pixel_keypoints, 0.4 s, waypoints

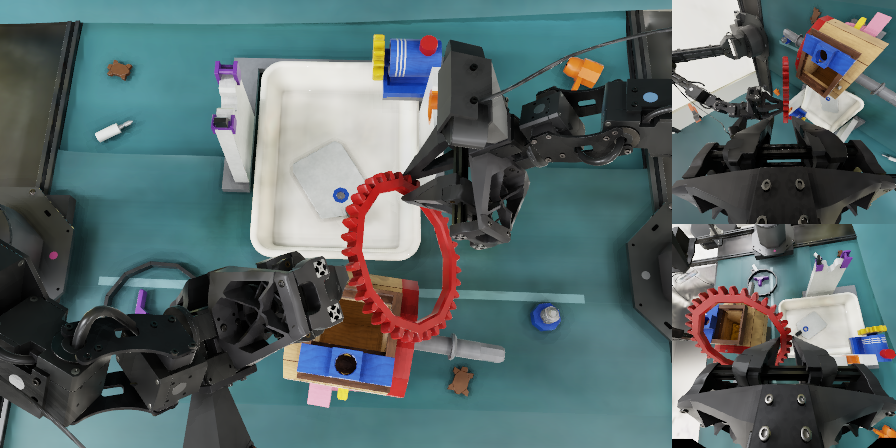R 81 -40 602, -68 22 70, 9 -92 38, 19. L -11 49 485, 68 -17 72, -68 22 70, 30. Camera 785, -1 -30 -95

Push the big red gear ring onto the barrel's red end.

R684388500578460504579425496 L394641553483586546527573544
